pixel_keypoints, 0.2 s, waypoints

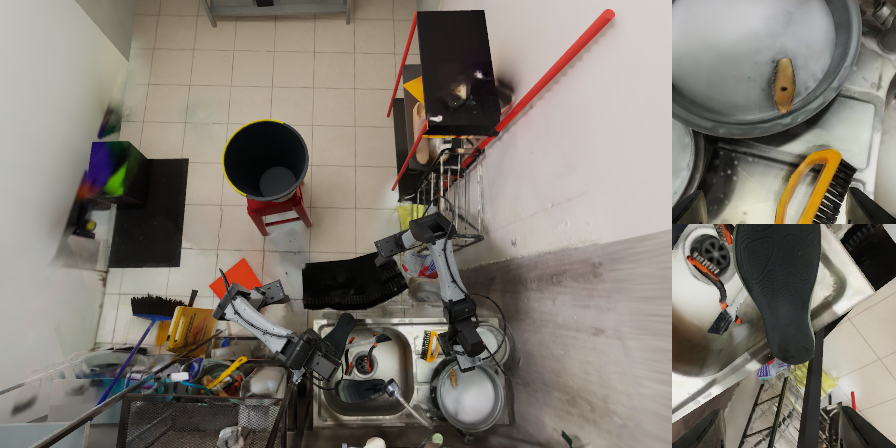R -47 387 1079, 21 25 94, -75 -58 32, 49. L 398 428 1128, 18 77 62, -96 26 -5, 60. Camera 1382, 0 -22 -98

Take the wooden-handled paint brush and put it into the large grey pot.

R475687500494694499476668501 L620661502606697502631687502
